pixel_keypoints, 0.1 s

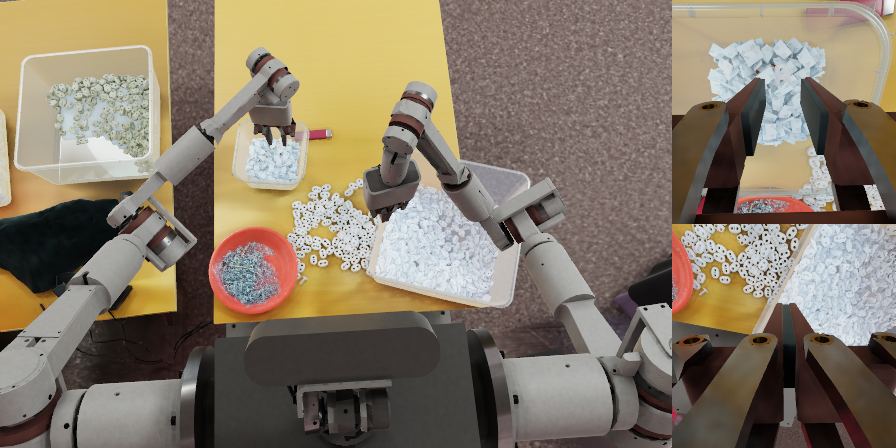R 90 -17 1087, 1 30 95, 96 -26 7, 0. L -133 -192 1318, 1 30 95, 100 7 -3, 25. Camera 1302, -1 -30 -95

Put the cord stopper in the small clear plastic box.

R552454501541490500554485501 L435333489453373490430370490
